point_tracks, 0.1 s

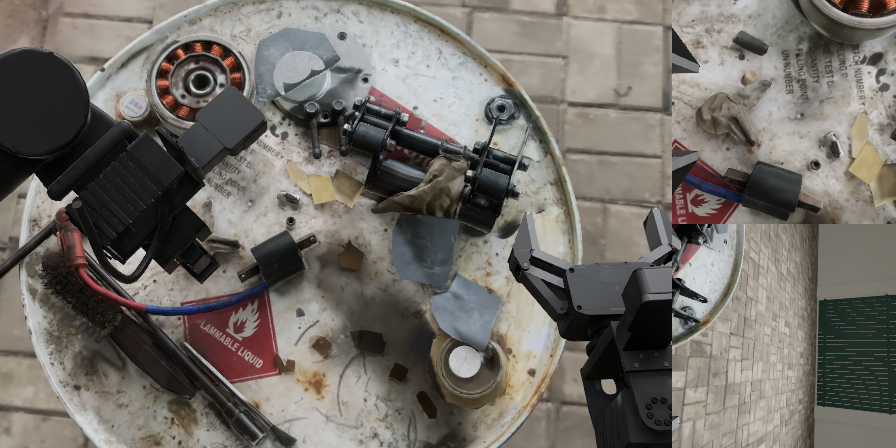R 225 -17 808, -5 -85 52, 100 -4 3, 107. L -157 21 897, 2 24 97, 72 67 -18, 58. Camera 933, 0 -27 -96
0: (613.5, 326.1, 0.746)
1: (515.8, 207.5, 0.806)
2: (654.4, 202.0, 0.811)
10: (152.7, 215.2, 0.781)
11: (206.2, 271.1, 0.890)
12: (152.4, 218.9, 0.904)

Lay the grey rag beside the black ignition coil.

10: (160.5, 207.9, 0.785)
11: (209.0, 267.4, 0.893)
12: (157.9, 216.0, 0.908)
